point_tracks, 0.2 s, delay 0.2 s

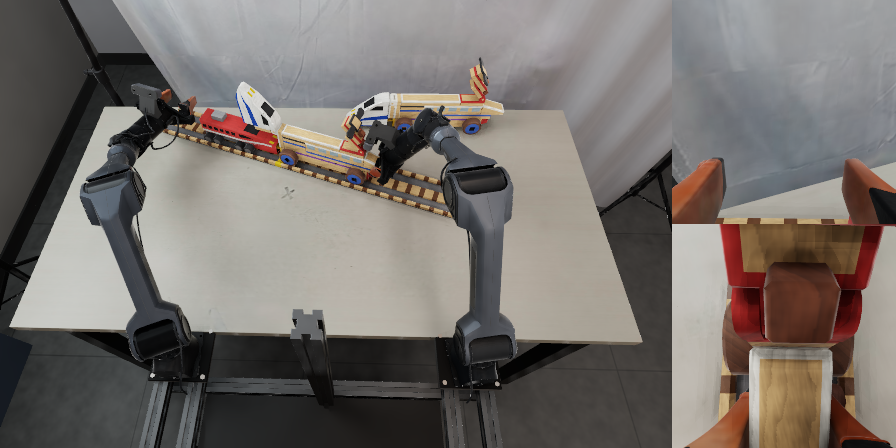R 105 -147 1063, -45 29 84, 35 -81 46, 31. L -421 -342 1110, 34 -71 61, 94 30 -17, 66. Camera 903, -2 -50 -86
0: (403.8, 147.0, 0.962)
1: (373.3, 175.0, 1.051)
2: (379.3, 160.2, 1.075)
10: (153.4, 122.7, 1.036)
11: (194.6, 101.9, 1.102)
12: (166.9, 94.0, 1.117)

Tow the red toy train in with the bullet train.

0: (410.2, 148.4, 0.959)
1: (380.3, 174.5, 1.052)
2: (384.6, 163.7, 1.069)
10: (153.4, 122.7, 1.036)
11: (194.9, 101.9, 1.102)
12: (166.7, 93.9, 1.118)
